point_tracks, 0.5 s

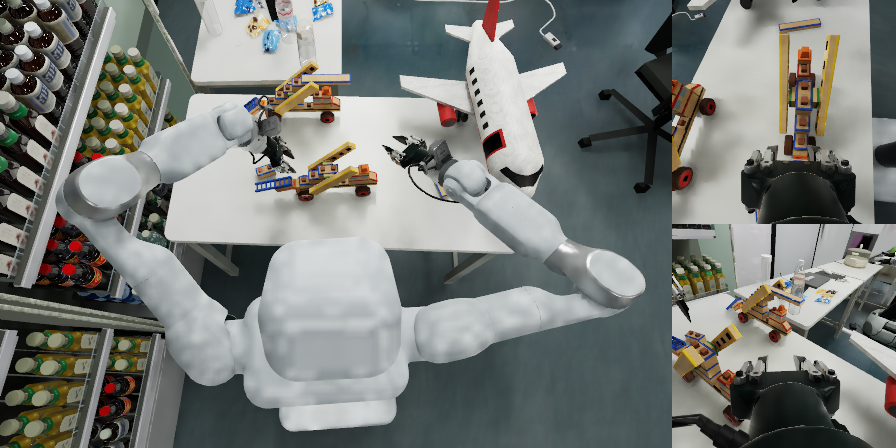R 158 -240 1127, -52 -46 72, 76 -64 14, 41. L -130 -180 1168, 40 22 89, 15 94 -30, 47. Camera 1216, -1 -32 -95
0: (417.3, 156.0, 1.041)
1: (382.0, 148.7, 1.123)
2: (397.4, 136.0, 1.131)
10: (271.7, 149.4, 1.061)
11: (294.6, 174.8, 1.158)
12: (292.0, 154.9, 1.178)

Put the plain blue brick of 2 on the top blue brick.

0: (417.3, 156.0, 1.041)
1: (381.9, 148.8, 1.123)
2: (397.4, 136.1, 1.131)
10: (243.7, 155.9, 1.100)
11: (273.1, 176.7, 1.192)
12: (269.1, 157.4, 1.212)
